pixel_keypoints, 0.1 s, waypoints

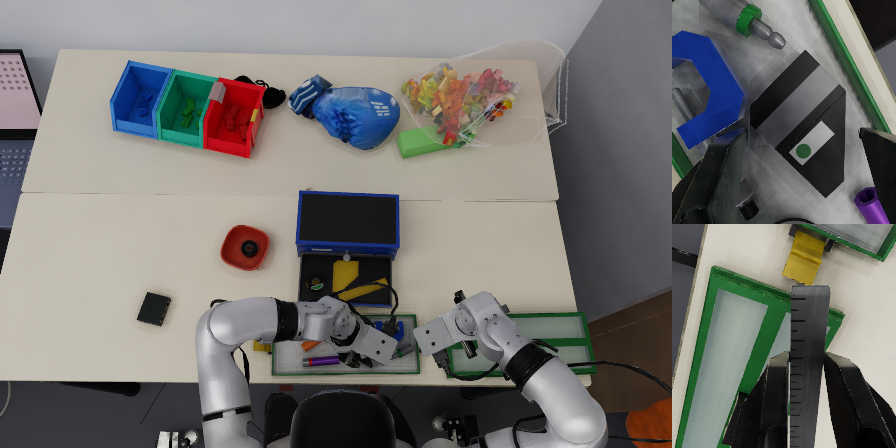R 214 191 910, -2 36 93, -38 -87 32, 16. L 54 238 963, 37 51 77, -47 82 -32, 55. Camera 1018, 2 -37 -93

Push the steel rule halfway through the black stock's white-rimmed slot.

R637640500621667502616651497 L505651494518714493538657496
